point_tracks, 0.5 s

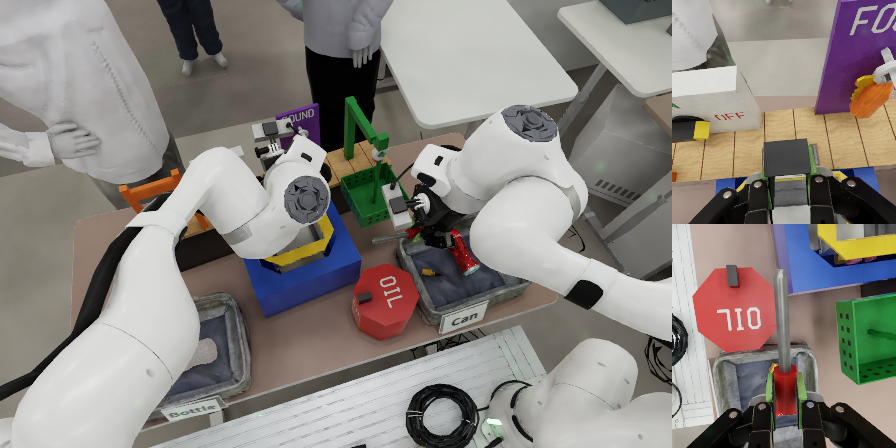R 161 16 799, -25 42 87, -29 -89 35, 21. L -138 -109 891, -29 -22 93, 92 -34 20, 27. Camera 988, 0 -50 -86
0: (445.9, 204.2, 0.694)
1: (420.3, 241.2, 0.792)
2: (413.1, 222.9, 0.806)
10: (282.8, 181.6, 0.779)
11: (284.2, 171.7, 0.896)
12: (263.9, 178.4, 0.886)

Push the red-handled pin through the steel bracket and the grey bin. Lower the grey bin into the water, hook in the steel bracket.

0: (445.9, 204.1, 0.694)
1: (418.5, 236.5, 0.795)
2: (414.9, 227.5, 0.802)
10: (283.6, 188.1, 0.799)
11: (279.2, 179.3, 0.913)
12: (270.8, 182.1, 0.909)
